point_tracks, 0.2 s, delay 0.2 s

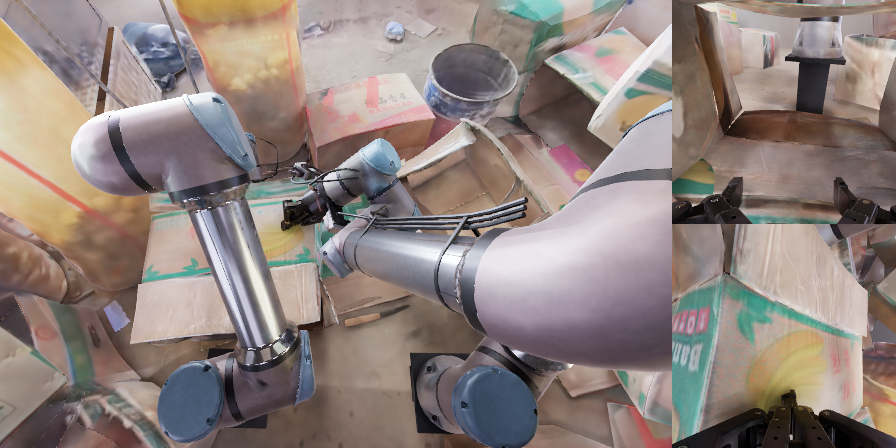R -128 1 693, -73 42 54, -66 -20 -73, 0. L -234 36 890, 20 98 9, -98 21 -7, 88. Camera 941, -2 -43 -90
0: (318.2, 202.5, 0.628)
1: (288.6, 225.3, 0.700)
2: (282.2, 223.8, 0.685)
10: (255.8, 198.7, 0.879)
11: (247.6, 238.5, 0.887)
12: (280.5, 231.6, 0.894)

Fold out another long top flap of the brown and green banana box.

0: (318.2, 202.3, 0.627)
1: (288.5, 225.2, 0.700)
2: (282.2, 223.6, 0.685)
10: (257.3, 212.9, 0.849)
11: (249.7, 251.4, 0.882)
12: (282.9, 245.0, 0.889)
